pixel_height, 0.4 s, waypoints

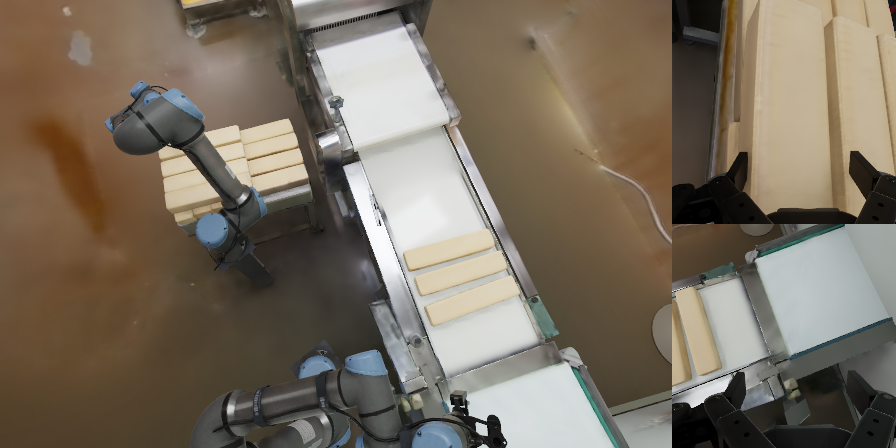R 308 989 -182, 47 88 -4, -4 -2 -100, 88. L -595 1474 846, 52 81 -25, 26 -43 -86, 87. Camera 1493, 0 95 30, 100 0 0

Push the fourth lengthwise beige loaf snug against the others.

L201143020500500500501
